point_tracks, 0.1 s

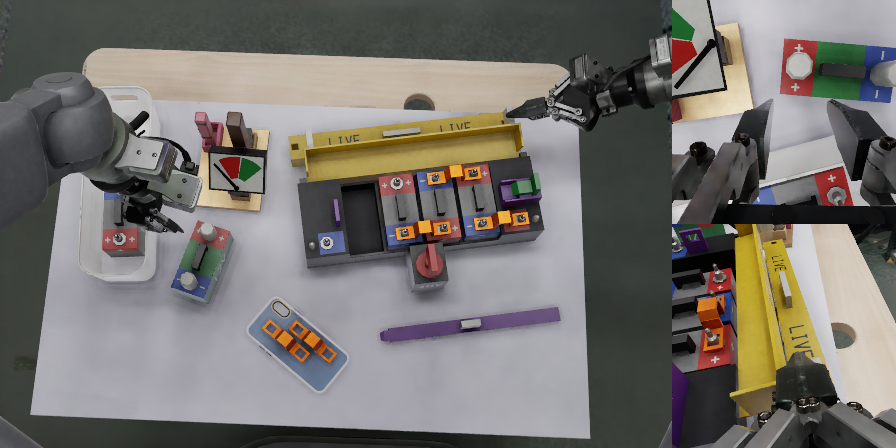R 251 -157 1210, -85 16 49, -3 -96 27, 0. L -209 -10 1149, 25 32 91, -26 93 -26, 36. Camera 1230, 0 -26 -97
0: (595.0, 95.1, 1.151)
1: (511.6, 121.5, 1.207)
2: (510.4, 108.6, 1.213)
10: (141.9, 184.4, 1.040)
11: (176.3, 235.7, 1.142)
12: (188.9, 197.4, 1.157)

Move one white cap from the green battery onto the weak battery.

0: (594.9, 94.9, 1.151)
1: (511.5, 121.4, 1.207)
2: (510.3, 108.5, 1.213)
10: (161.8, 189.9, 1.044)
11: (192.6, 240.0, 1.147)
12: (206.2, 205.5, 1.160)
